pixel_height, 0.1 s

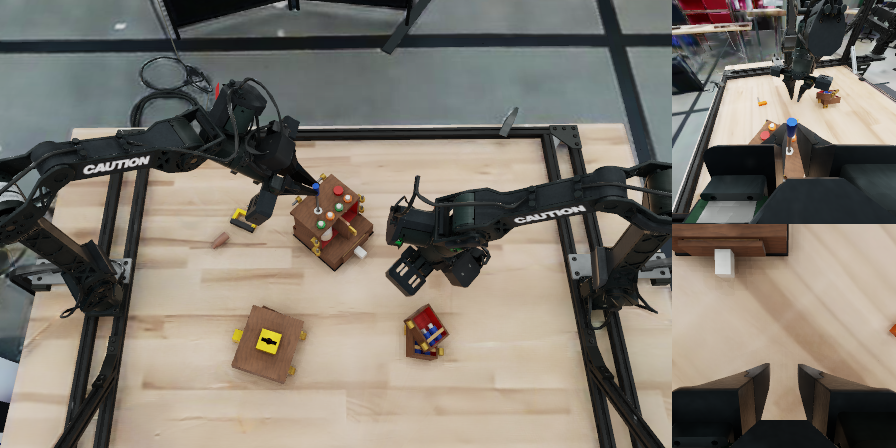R 141 960 377, -20 96 17, 68 1 74, 22. L -52 830 451, 84 50 -19, -22 0 -98, 10. Camera 1022, -1 91 42, 100 1 0

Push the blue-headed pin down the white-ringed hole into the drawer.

R418256062500500500501 L311189188500500500490
